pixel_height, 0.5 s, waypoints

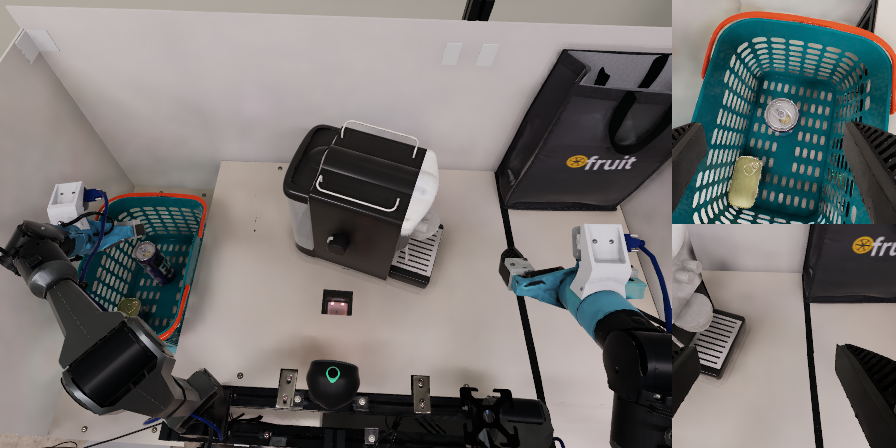R 333 579 283, 6 62 78, 100 -5 -4, 93. L -459 743 413, -8 82 56, 99 -1 14, 92. Camera 1072, 1 86 51, 100 -1 0

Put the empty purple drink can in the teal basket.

R548257493 L107234336501499500501
